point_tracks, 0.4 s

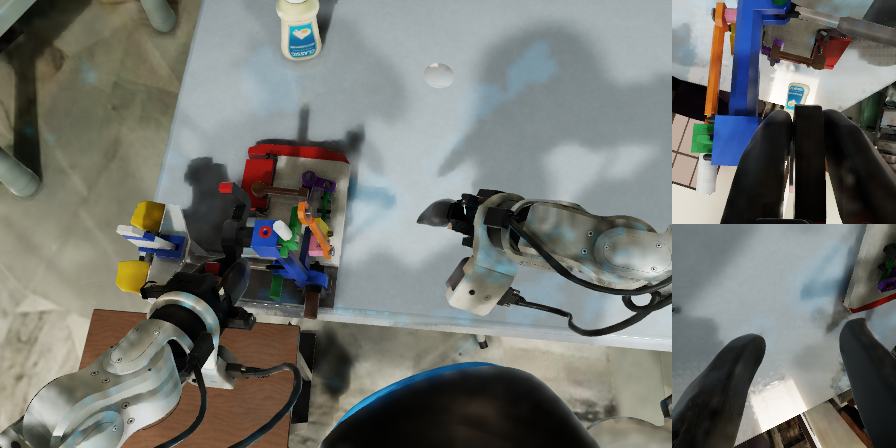R 133 -8 593, -31 -10 95, -90 -29 -32, 50. L -106 41 533, 23 -46 86, -97 -2 25, 12. Camera 661, 0 -35 -94
0: (520.5, 227.8, 0.480)
1: (477.8, 226.1, 0.604)
2: (426.7, 207.6, 0.582)
10: (173.6, 340.3, 0.430)
11: (218.1, 263.5, 0.537)
12: (246.8, 264.6, 0.529)

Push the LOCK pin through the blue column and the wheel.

0: (539.5, 213.9, 0.500)
1: (507.8, 241.1, 0.621)
2: (468.1, 197.9, 0.617)
10: (173.7, 340.4, 0.430)
11: (223.6, 263.7, 0.535)
12: (241.6, 264.5, 0.530)
